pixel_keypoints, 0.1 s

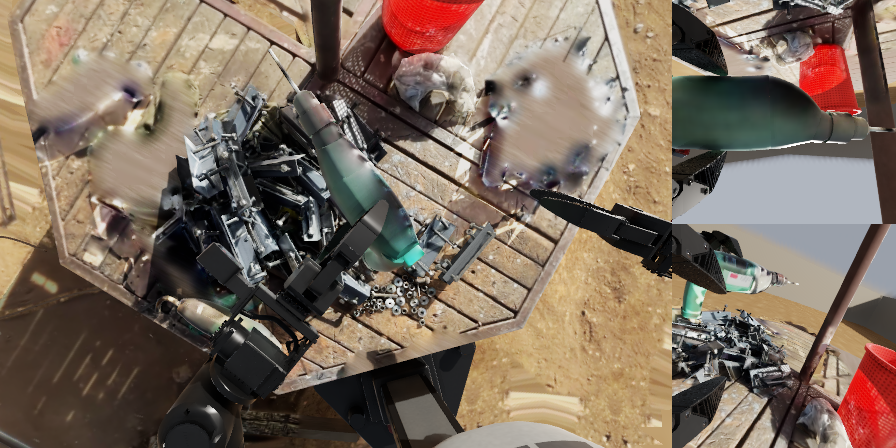R 302 -46 498, -88 -39 29, 39 -22 89, 92. L 55 -25 444, 62 -76 20, 19 -10 -98, 83. Camera 752, 3 -3 -100

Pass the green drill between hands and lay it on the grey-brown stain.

R773507492701466460679459480 L517569520580465553565475463
